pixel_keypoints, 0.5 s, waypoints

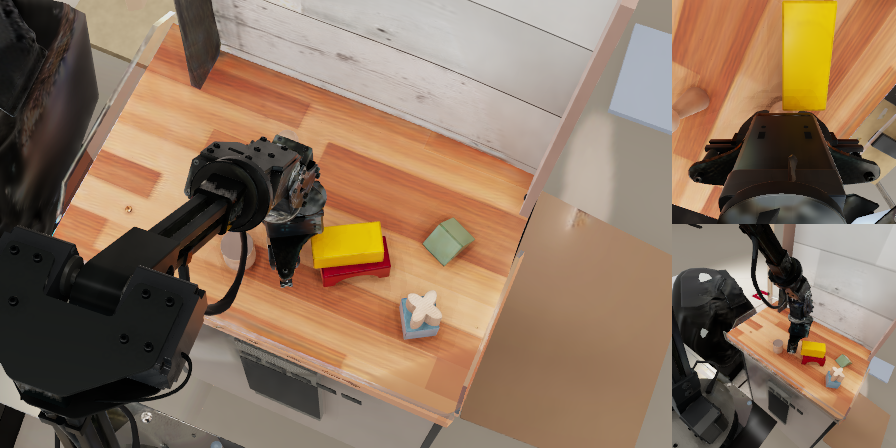R -46 15 880, 1 34 94, 11 93 -34, 28. Camera 867, 0 -34 -94

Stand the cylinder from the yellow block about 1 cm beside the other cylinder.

R438450510445497506449556511
